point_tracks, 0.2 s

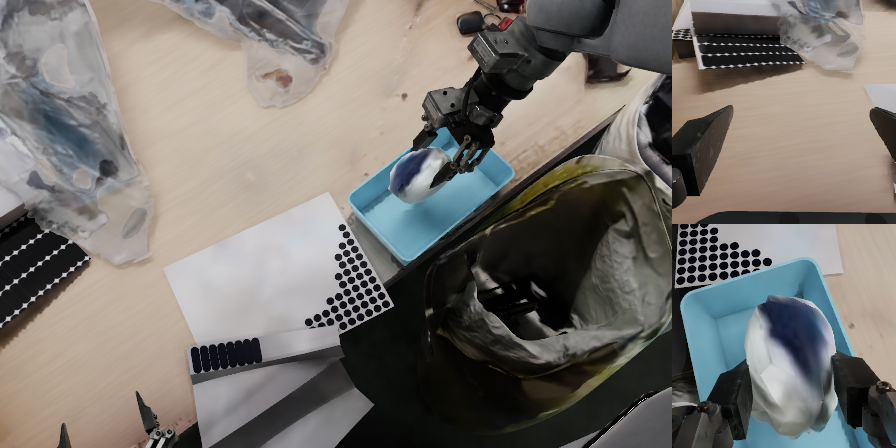R 120 -74 983, -47 57 67, -48 -81 35, 49. L -277 220 836, -40 -66 63, 91 -38 18, 88. Camera 961, 0 -41 -91
0: (474.9, 111.9, 0.902)
1: (435.7, 190.4, 0.970)
2: (409.7, 151.5, 0.995)
10: (123.2, 503.4, 0.761)
11: (145.3, 391.4, 0.846)
12: (56.6, 430.6, 0.827)

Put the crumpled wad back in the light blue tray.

0: (474.9, 123.5, 0.919)
1: (429.1, 188.5, 0.994)
2: (418.8, 173.2, 1.004)
